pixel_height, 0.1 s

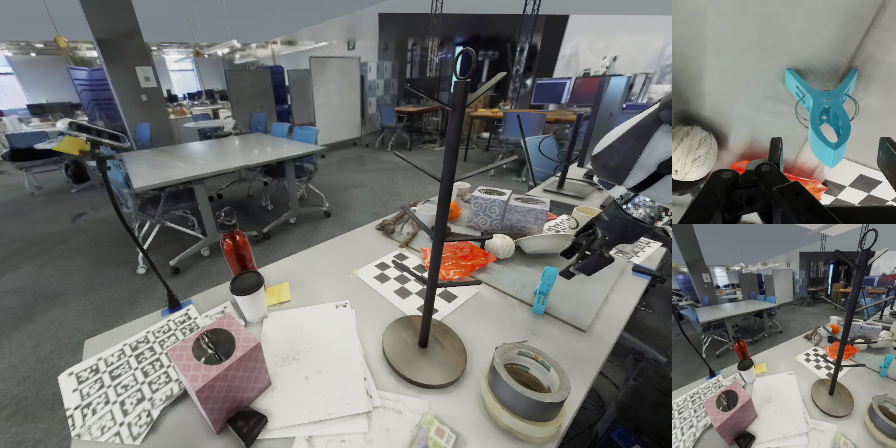R 493 384 499, -24 92 32, -57 13 -81, 68. Camera 517, -2 46 89, 100 5 0

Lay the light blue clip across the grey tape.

R553274103496500502501
